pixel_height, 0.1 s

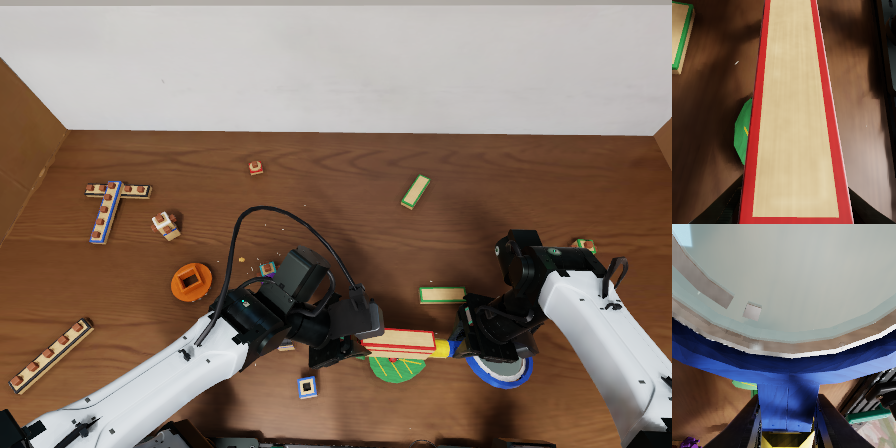R 193 647 124, -41 89 -18, 3 -19 -98, 23. L 32 622 125, 74 67 -10, 3 -18 -98, 32. Camera 754, -2 87 49, 100 2 0

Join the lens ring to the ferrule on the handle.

R450348110498499508477 L359344141494498505468
